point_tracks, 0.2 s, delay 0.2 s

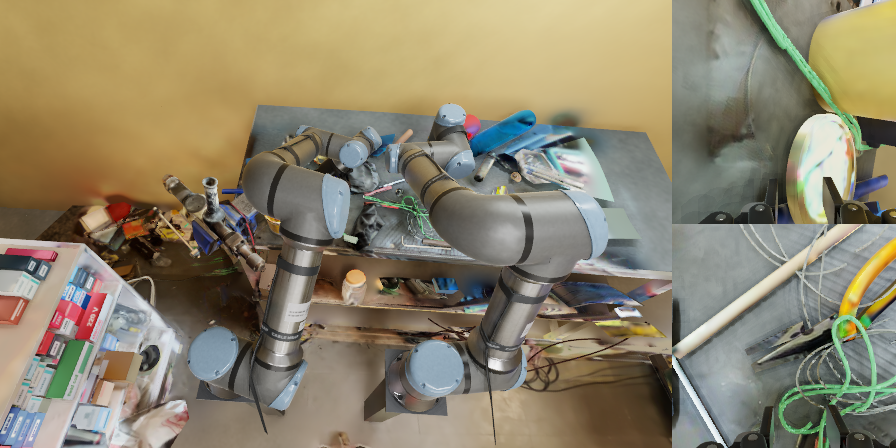R 294 -126 1237, -2 51 86, -8 85 -51, 39. L -115 -112 1297, -74 51 44, -61 -23 -75, 35. Camera 1088, 2 -51 -86
0: (433.3, 162.7, 1.134)
1: (424.0, 179.2, 1.252)
2: (424.7, 193.5, 1.222)
10: (328.2, 172.2, 1.245)
11: (297.8, 189.5, 1.277)
12: (308.4, 194.2, 1.318)

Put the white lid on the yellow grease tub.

0: (433.3, 162.7, 1.134)
1: (424.0, 179.3, 1.252)
2: (424.7, 193.5, 1.222)
10: (326.6, 172.7, 1.246)
11: (296.3, 190.0, 1.279)
12: (306.8, 194.6, 1.319)
